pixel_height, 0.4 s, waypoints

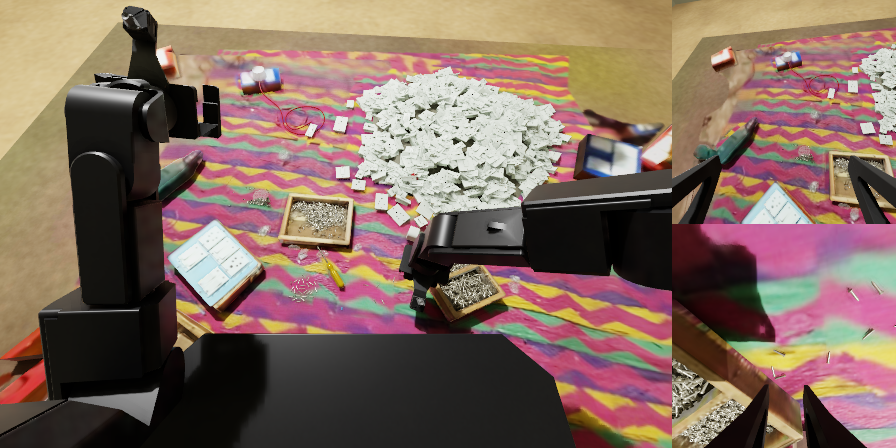R 189 687 240, 0 100 0, -95 0 32, 25. L -240 305 386, -9 55 83, 99 15 1, 99. Base. Camera 751, 0 87 49, 100 1 0

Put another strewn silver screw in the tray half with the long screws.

R401270057502500500501 L180103445500500501499 B500500501
